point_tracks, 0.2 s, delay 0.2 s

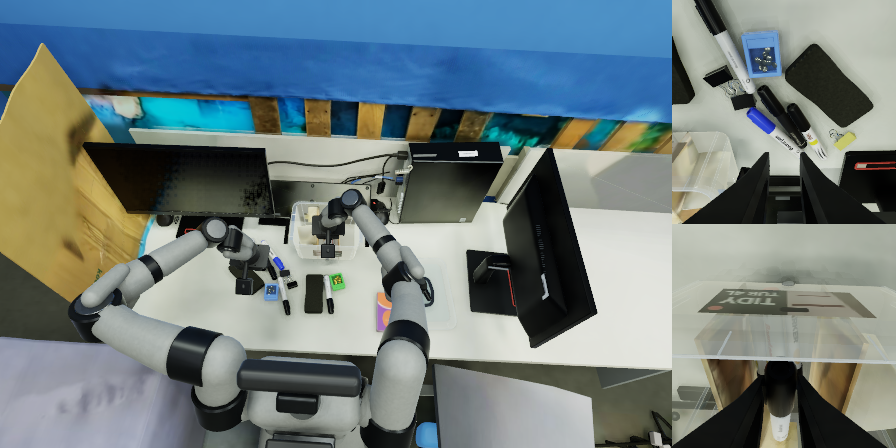R -24 41 1273, -1 43 90, -100 -1 0, 21. L -236 121 1131, 0 40 92, -100 -6 3, 19. Camera 1202, 2 -53 -85
0: (328.3, 220.5, 1.164)
1: (334.9, 236.4, 1.273)
2: (322.5, 236.3, 1.273)
10: (247.1, 251.3, 1.022)
11: (249.1, 264.7, 1.132)
12: (262.2, 265.6, 1.131)

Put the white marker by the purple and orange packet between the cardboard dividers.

0: (328.1, 226.1, 1.196)
1: (333.7, 242.5, 1.303)
2: (322.6, 242.5, 1.302)
